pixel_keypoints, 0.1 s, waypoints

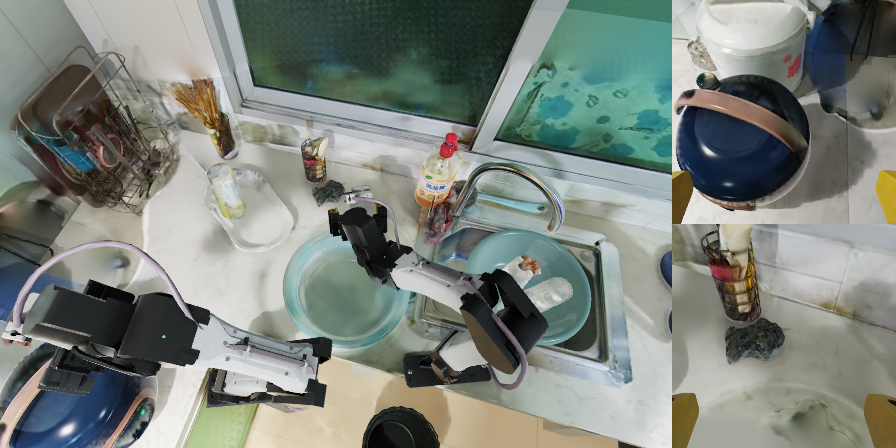R 47 -37 945, -13 -57 81, 99 -14 6, 83. L -393 169 572, -79 20 58, 13 -87 48, 94. Camera 972, -1 -49 -87

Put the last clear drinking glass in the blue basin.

R510511494477475491521461495 L275664500258610502221729498
